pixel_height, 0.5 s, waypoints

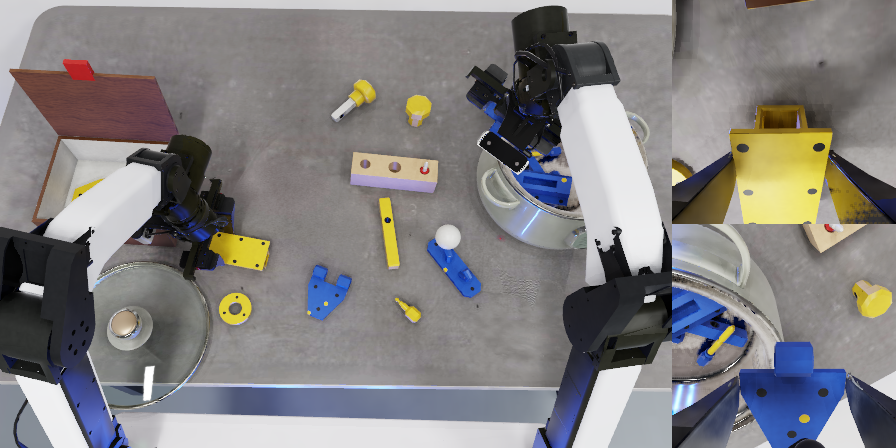R 257 676 476, 4 92 39, -80 -21 57, 64. L -177 855 342, 26 97 -5, 19 0 98, 52. Camera 882, 1 91 41, 100 -1 0

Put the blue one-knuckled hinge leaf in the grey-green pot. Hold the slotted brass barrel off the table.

R553111207500505493459 L225248027500500500459
